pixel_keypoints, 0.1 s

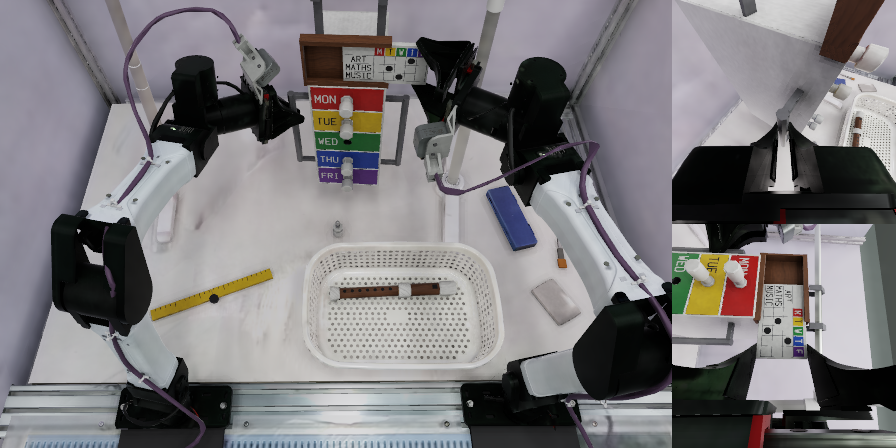R 127 -234 753, -86 -43 29, -5 -49 -87, 76. L -73 -199 899, 86 -32 39, 48 75 -46, 13. Camera 944, -2 -51 -86

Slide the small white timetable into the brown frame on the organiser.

R649308503573285479576244525 L397359500462341503458329497
